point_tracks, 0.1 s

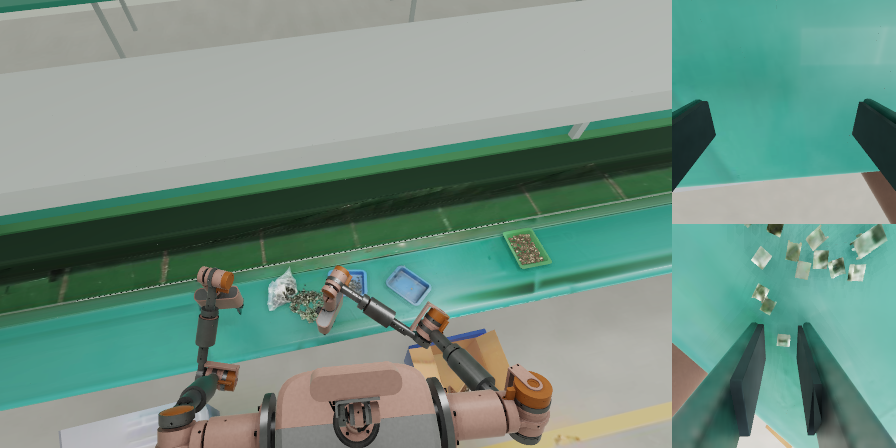R -19 375 1404, 1 56 83, 43 -75 50, 17. L -397 323 1359, 2 58 82, 100 -7 3, 78. Camera 1386, -2 -56 -83
0: (330.3, 311.2, 1.304)
1: (328.8, 326.9, 1.394)
2: (333.0, 318.3, 1.413)
10: (219.3, 298.1, 1.261)
11: (241.7, 310.5, 1.361)
12: (215.0, 312.6, 1.358)

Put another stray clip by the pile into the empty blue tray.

0: (330.5, 311.4, 1.306)
1: (329.1, 326.9, 1.397)
2: (333.2, 318.6, 1.415)
10: (219.3, 298.0, 1.261)
11: (241.7, 310.4, 1.360)
12: (215.0, 312.6, 1.358)
